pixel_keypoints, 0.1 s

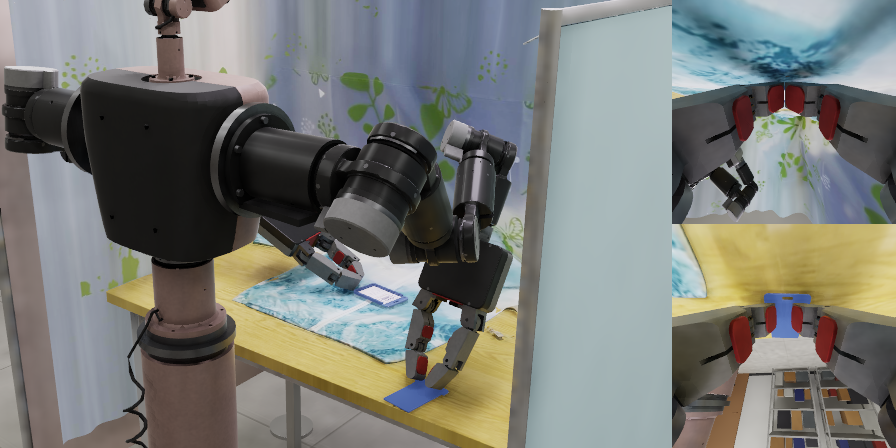R 154 274 1459, -35 94 -4, 68 23 -69, 27. L 53 133 1862, 76 60 -23, 47 -28 84, 3. Camera 752, 0 -95 -33

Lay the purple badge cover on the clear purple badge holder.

R610638500577727498596740501 L483541500525588499521592502
